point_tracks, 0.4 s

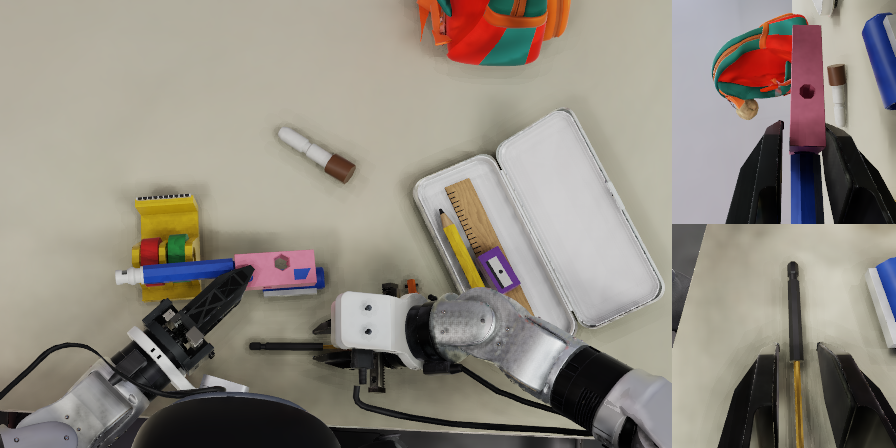R -10 115 907, -83 16 54, 0 -96 28, 18. L -84 50 863, 71 -64 28, -16 25 96, 17. Camera 913, 0 -28 -96
0: (438.1, 333.8, 0.842)
1: (325.7, 366.0, 0.901)
2: (325.9, 325.7, 0.912)
10: (140.3, 371.3, 0.829)
11: (241.5, 283.4, 0.880)
12: (244.1, 275.5, 0.845)

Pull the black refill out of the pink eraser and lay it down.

0: (439.5, 331.2, 0.843)
1: (327.5, 362.2, 0.904)
2: (328.4, 320.9, 0.915)
10: (140.2, 371.1, 0.829)
11: (242.0, 281.6, 0.872)
12: (243.4, 277.3, 0.853)
